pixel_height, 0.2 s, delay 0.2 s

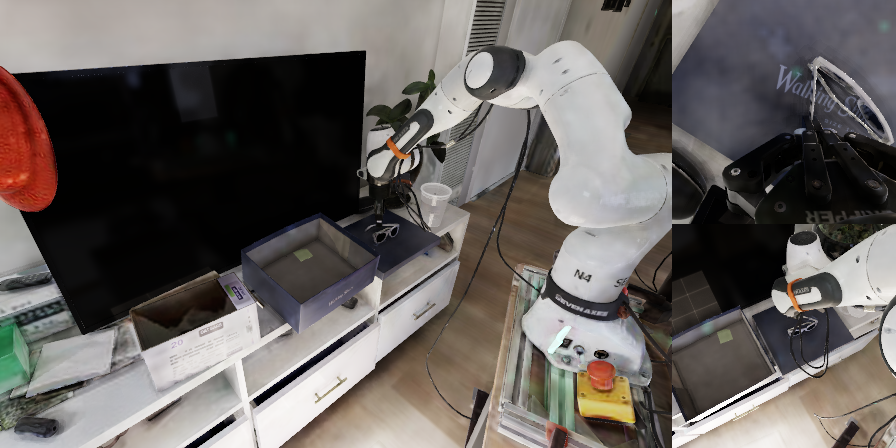R 176 675 1078, 8 99 -7, -16 -5 -99, 3. Camera 736, 1 53 85, 100 -3 0

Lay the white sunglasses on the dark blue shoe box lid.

R379224061500502500519
